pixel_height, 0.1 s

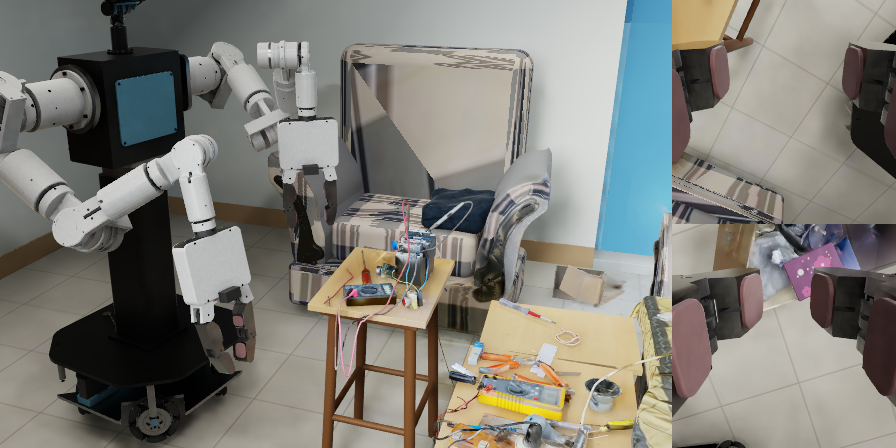R -210 799 1334, 19 97 -16, -64 0 -77, 44. L -68 671 1862, 3 100 1, -99 3 -13, 92. Base. Camera 956, 0 34 94, 100 0 0

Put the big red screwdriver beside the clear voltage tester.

R236364157500500500499 L311221285500500500499 B510501495
